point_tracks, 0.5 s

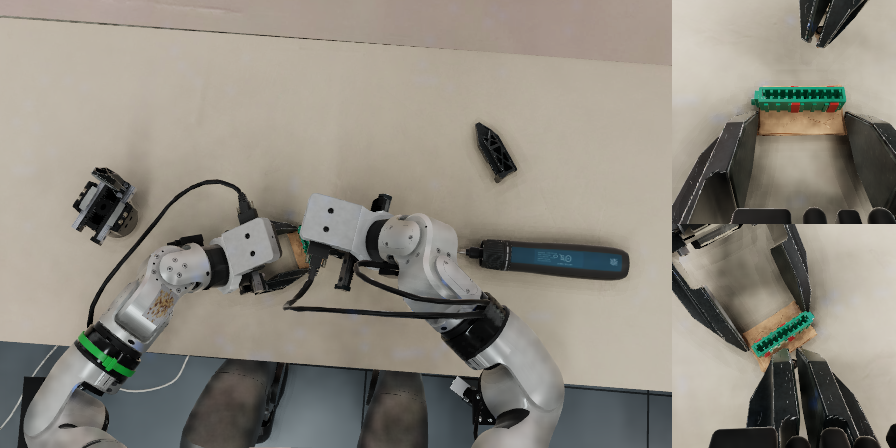R -13 21 978, -61 1 79, 24 -95 20, 4. L -50 32 1013, 81 -14 57, 30 93 -20, 49. Camera 1010, 0 -19 -98
0: (393.5, 241.9, 0.884)
1: (322.5, 251.5, 0.976)
2: (327.4, 232.0, 0.981)
10: (206.2, 267.8, 0.945)
11: (303.6, 277.8, 1.007)
12: (286.8, 224.0, 1.020)

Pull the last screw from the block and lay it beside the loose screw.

0: (417.4, 253.3, 0.875)
1: (358.4, 256.9, 0.980)
2: (365.3, 241.6, 0.984)
10: (206.2, 267.8, 0.945)
11: (298.4, 261.2, 1.011)
12: (291.9, 240.3, 1.016)
